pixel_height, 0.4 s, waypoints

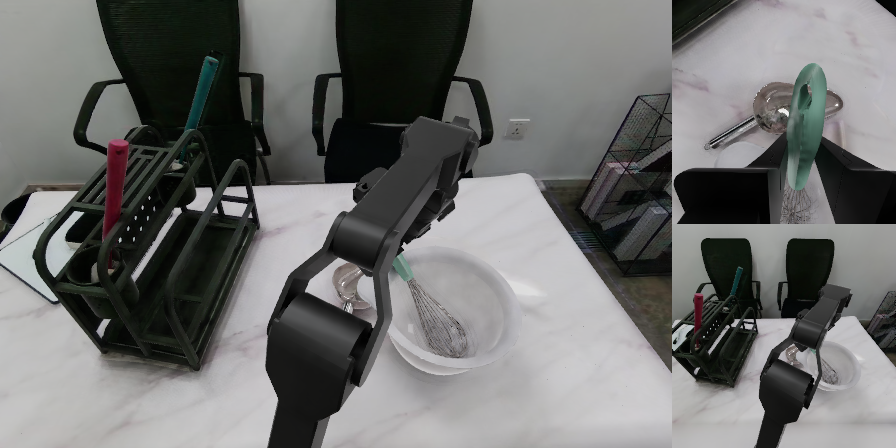R 86 482 444, -21 93 31, 74 -6 67, 18. Camera 642, 1 70 71, 100 -1 0

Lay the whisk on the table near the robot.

R369224221496493484495
